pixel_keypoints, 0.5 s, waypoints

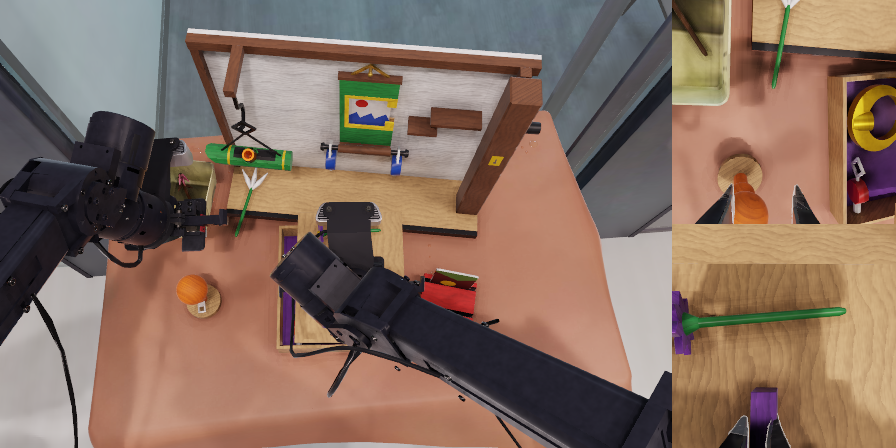R 19 63 734, 1 -16 99, 100 0 -1, 12. L -186 13 711, 22 15 96, 97 -4 -22, 27. Camera 813, -1 -37 -93

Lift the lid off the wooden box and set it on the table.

R701634445659592455675591455 L302492500374514499336516501
